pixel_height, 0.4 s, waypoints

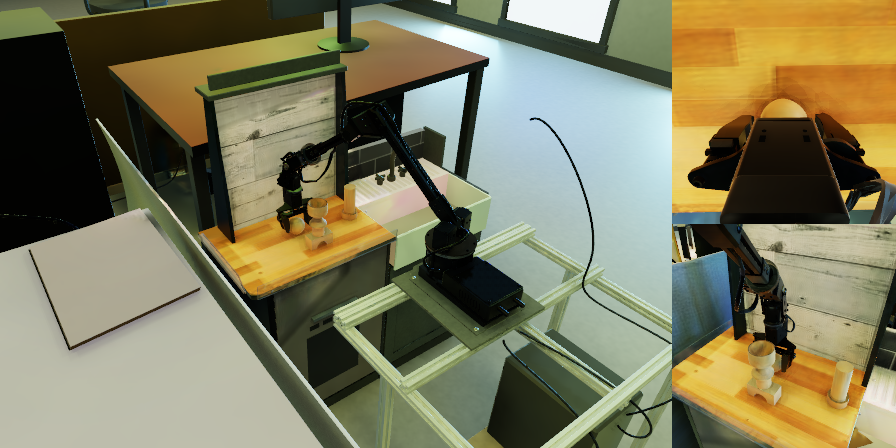R -96 738 1087, 2 100 -1, 83 -1 55, 55. Camera 766, 0 56 83, 100 0 0

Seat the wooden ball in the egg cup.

R297223028503499502445
